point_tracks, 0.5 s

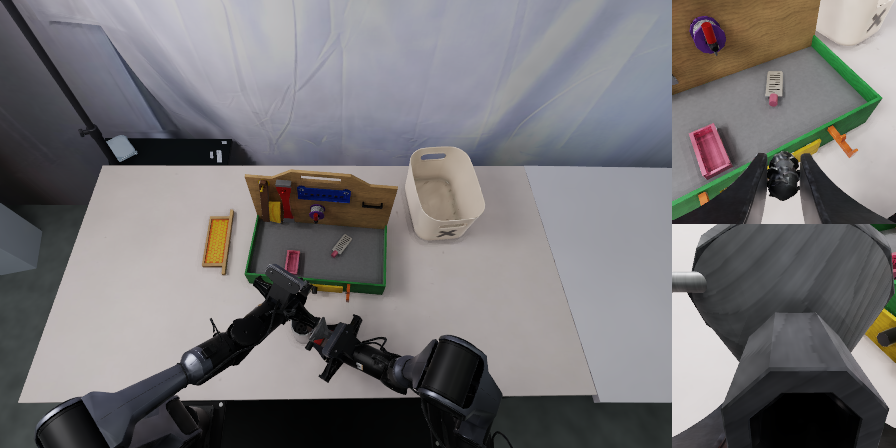R -41 275 904, -77 -16 62, 51 -75 43, 40. L -75 143 844, 45 -29 84, 82 51 -26, 21. Camera 988, 2 -48 -88
0: (358.9, 355.2, 0.830)
1: (312.8, 347.4, 0.891)
2: (325.6, 325.8, 0.917)
10: (271.9, 312.9, 0.742)
11: (310.3, 291.7, 0.838)
12: (296.0, 281.9, 0.849)

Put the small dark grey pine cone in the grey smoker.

0: (358.9, 355.2, 0.830)
1: (317.1, 340.1, 0.900)
2: (321.4, 332.9, 0.909)
10: (263.2, 340.9, 0.738)
11: (305.8, 318.5, 0.829)
12: (294.4, 307.5, 0.839)
